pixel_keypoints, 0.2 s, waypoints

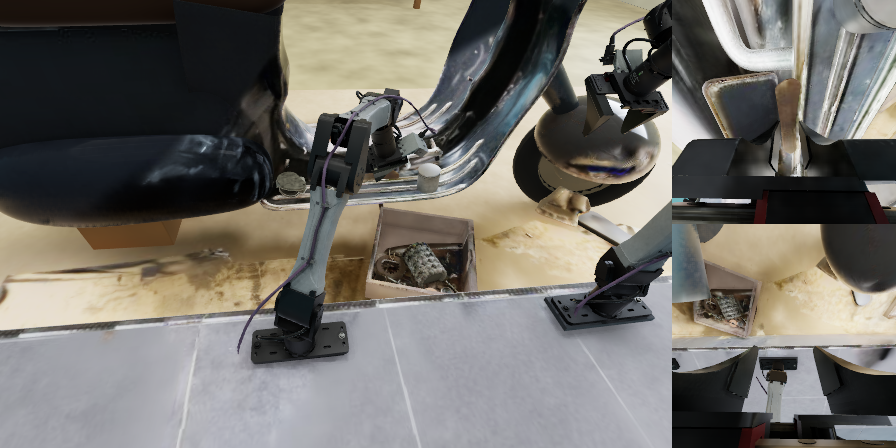R 608 -217 732, -5 33 94, 99 -7 8, 87. L 126 -149 964, 28 47 84, 14 84 -52, 29. Camera 593, 0 -72 -70

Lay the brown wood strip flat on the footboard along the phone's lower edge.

R820299500 L535384498543429506541421490
